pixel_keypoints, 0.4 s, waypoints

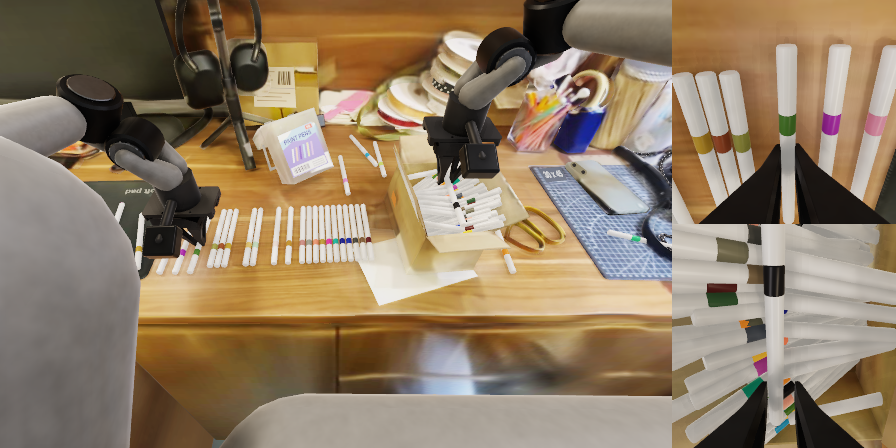R 186 -81 556, 0 70 72, -100 0 0, 17. L -237 27 574, 0 71 71, -100 2 -2, 8. Base. Camera 441, 0 -70 -71

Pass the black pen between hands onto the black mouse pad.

R631326498620428498601428498 L342440502360522502371522502 B500500500
